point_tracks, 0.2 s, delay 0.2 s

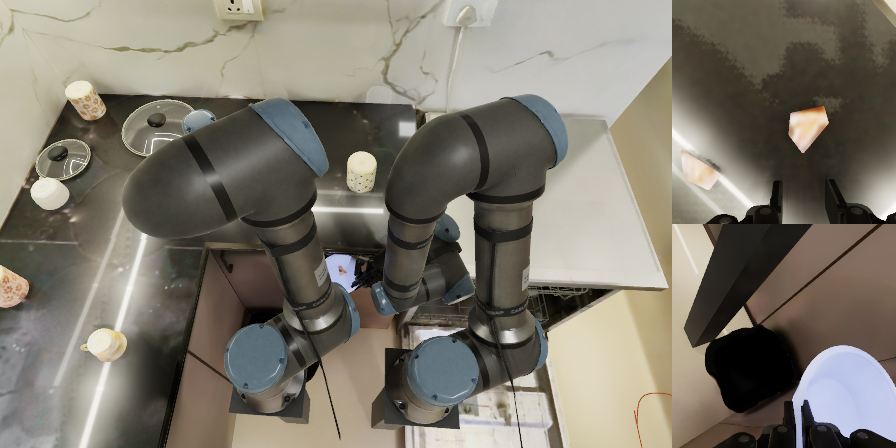R 55 165 1098, -62 51 60, -73 -66 -20, 7. L -296 -62 1143, -1 50 87, -72 60 -35, 32. Camera 977, 1 -50 -87
0: (387.3, 265.1, 1.026)
1: (360.1, 288.0, 1.100)
2: (352.8, 281.7, 1.095)
10: (221.0, 176.5, 1.039)
11: (223.7, 207.4, 1.134)
12: (238.7, 196.6, 1.152)

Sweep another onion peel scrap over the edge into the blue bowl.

0: (387.3, 265.0, 1.026)
1: (359.1, 287.1, 1.099)
2: (353.8, 282.5, 1.096)
10: (233.3, 190.3, 1.019)
11: (238.4, 220.2, 1.115)
12: (246.8, 209.8, 1.132)
